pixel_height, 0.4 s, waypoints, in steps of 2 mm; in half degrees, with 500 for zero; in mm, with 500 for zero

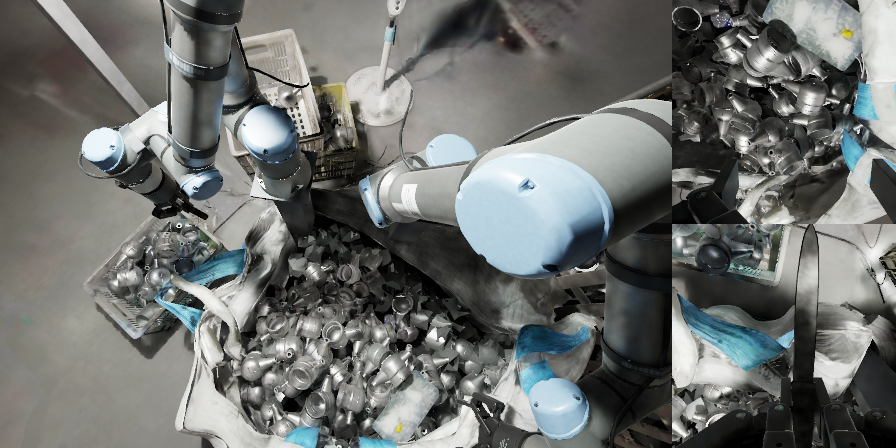R -420 859 306, 8 100 -3, 45 0 89, 16. L 272 814 -220, -43 90 6, -15 0 -99, 88. Camera 1542, 0 96 28, 100 0 0

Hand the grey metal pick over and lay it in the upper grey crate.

R189152348504537505484 L459424364500500500499
